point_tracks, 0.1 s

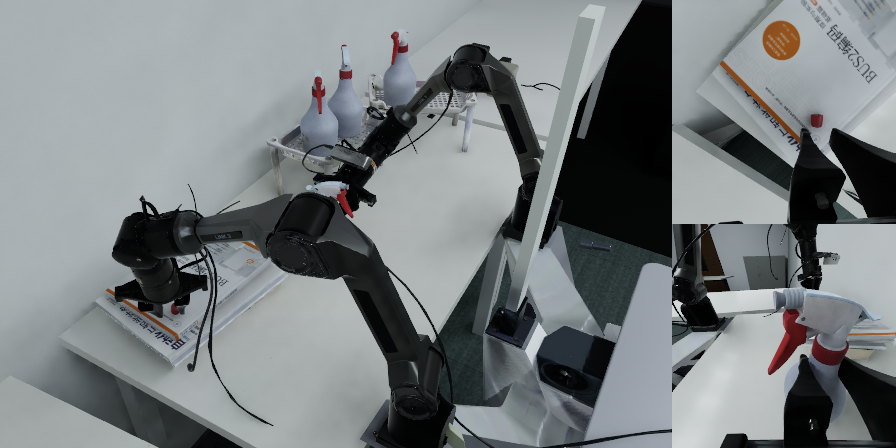R -22 -22 1183, -54 71 -45, -83 -35 44, 35. L -281 141 994, -6 55 83, 99 -10 14, 28. Camera 834, 0 -79 -62
0: (356.5, 173.1, 1.237)
1: (336.5, 217.7, 1.171)
2: (314.1, 208.3, 1.196)
10: (157.2, 273.3, 0.895)
11: (185.1, 305.7, 0.998)
12: (156.0, 308.9, 0.991)

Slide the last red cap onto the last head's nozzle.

0: (356.9, 173.4, 1.236)
1: (329.6, 215.8, 1.180)
2: (321.6, 212.4, 1.190)
10: (158.8, 276.7, 0.908)
11: (187.4, 309.4, 1.010)
12: (159.7, 312.8, 1.005)
